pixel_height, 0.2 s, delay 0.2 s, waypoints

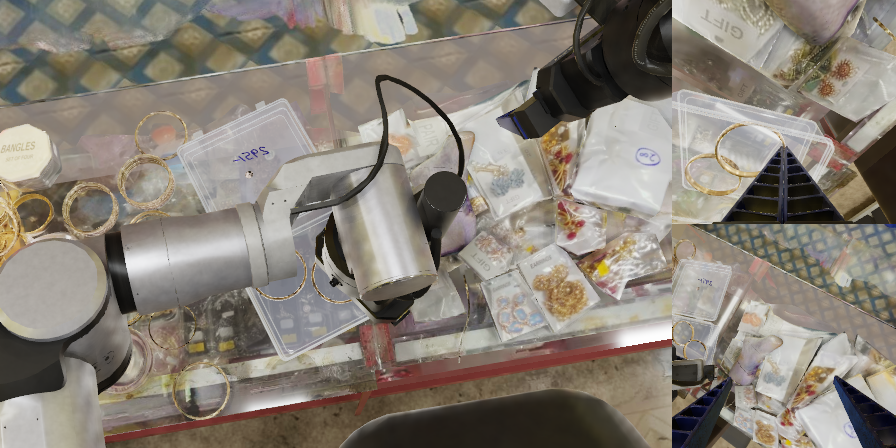R 203 765 358, -37 90 25, 75 13 64, 103. L 26 943 188, 0 100 0, 69 0 -72, 3. Camera 966, 0 96 28, 100 0 0

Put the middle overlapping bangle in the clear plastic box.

R539090202500500500500 L358295014500501501512
